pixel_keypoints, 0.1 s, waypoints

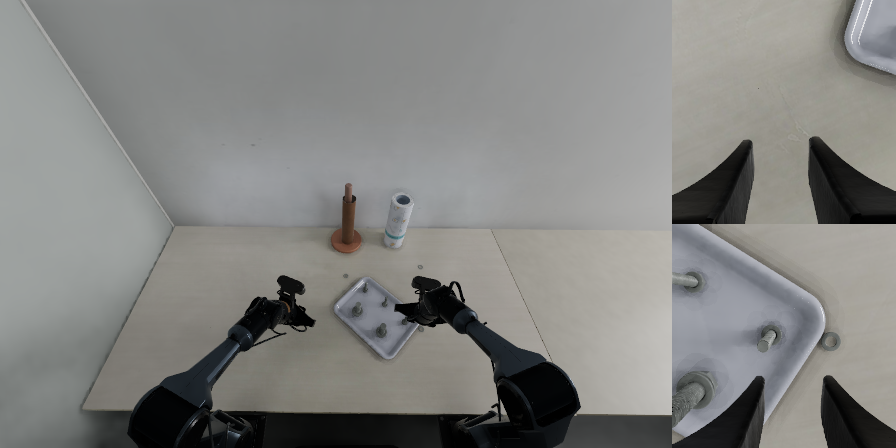R 253 292 867, 1 48 88, 97 20 -12, 33. L -122 267 851, 18 28 94, 92 30 -26, 32. Camera 952, 0 -66 -75

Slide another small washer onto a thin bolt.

R594632518583646510589651510 L446632501469636499452624502
